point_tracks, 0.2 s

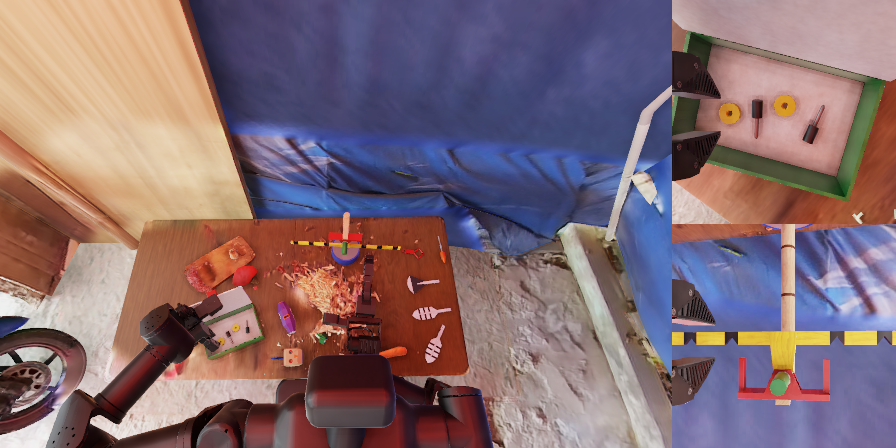R 104 115 1092, 11 -89 44, -1 -44 -90, 31. L -411 391 1162, 8 52 85, 60 65 -46, 32. Camera 1268, -1 -44 -90
0: (366.1, 298.0, 1.040)
1: (368.4, 263.2, 1.115)
2: (369.6, 257.6, 1.069)
10: (198.0, 331.7, 1.060)
11: (216.6, 347.0, 1.150)
12: (209.8, 334.5, 1.174)

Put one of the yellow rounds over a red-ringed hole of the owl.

0: (366.2, 298.1, 1.040)
1: (368.4, 263.3, 1.116)
2: (369.6, 257.5, 1.069)
10: (199.6, 331.1, 1.065)
11: (218.0, 346.4, 1.156)
12: (211.1, 333.8, 1.180)
